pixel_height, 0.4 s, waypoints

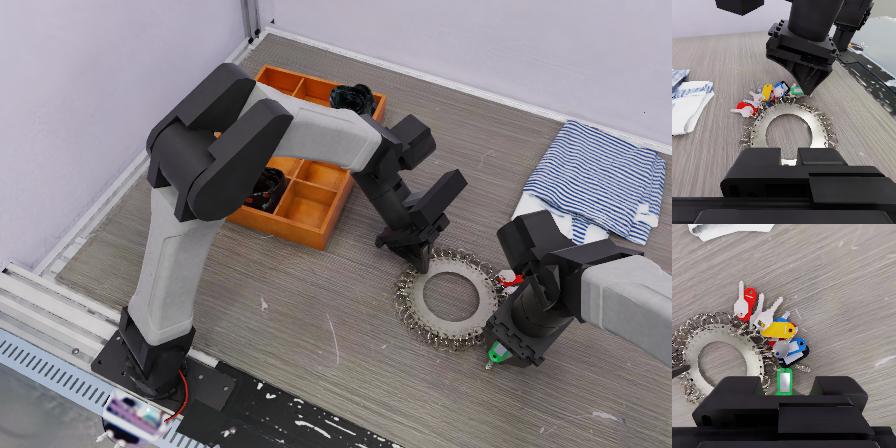R 235 690 264, 9 98 18, 69 7 -72, 18. L 144 699 407, 60 62 -51, -64 -2 -77, 0. Camera 719, 1 82 57, 100 -1 0

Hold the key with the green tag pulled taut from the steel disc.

R494329067496505524482 L412268003504497507500
